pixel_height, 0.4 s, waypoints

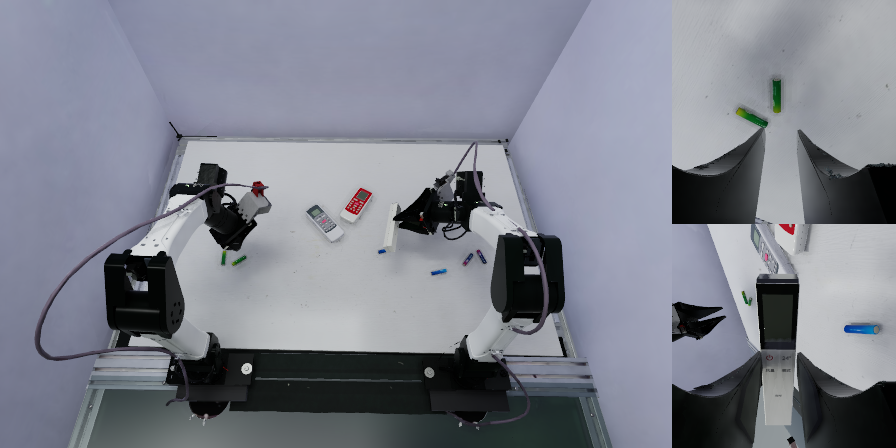R 169 842 511, -76 52 38, 47 85 -24, 26. L -265 858 451, 28 94 18, 59 -2 -81, 25. Camera 962, 0 86 51, 100 0 0

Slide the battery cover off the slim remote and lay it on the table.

R377216175525486551474 L237242111503500500501
